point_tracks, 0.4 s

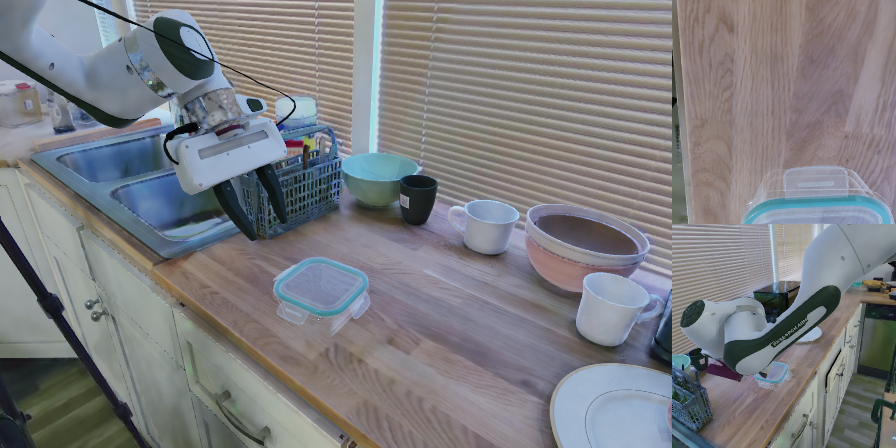R -116 -4 703, 42 90 13, 58 -37 72, 67. Camera 465, 1 -88 -47
0: (232.7, 154.2, 0.687)
1: (246.1, 231.9, 0.671)
2: (283.2, 212.3, 0.734)

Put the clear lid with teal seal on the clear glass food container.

0: (231.0, 152.8, 0.681)
1: (244.6, 231.2, 0.666)
2: (282.2, 211.1, 0.730)
